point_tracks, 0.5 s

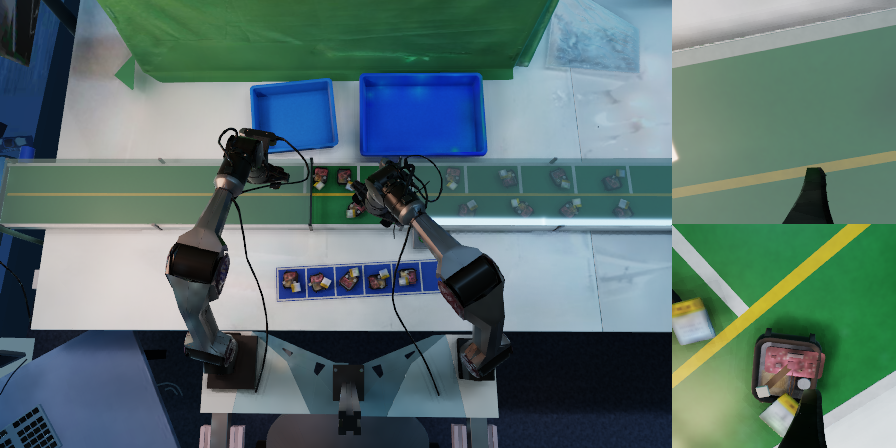R 93 -32 1181, -2 22 97, 76 63 -13, 59. L -176 -107 1202, 4 18 98, 98 20 -7, 54. Camera 1231, -2 -24 -97
0: (379.9, 196.8, 1.064)
1: (362.1, 200.4, 1.186)
2: (387.3, 220.9, 1.176)
10: (254.5, 165.7, 1.084)
11: (279.0, 183.1, 1.199)
12: (249.9, 177.4, 1.205)

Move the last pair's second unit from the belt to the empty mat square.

0: (414.4, 203.9, 1.050)
1: (392.1, 208.1, 1.172)
2: (420.7, 225.3, 1.163)
10: (281.4, 165.5, 1.085)
11: (303.2, 181.2, 1.201)
12: (274.1, 175.3, 1.206)
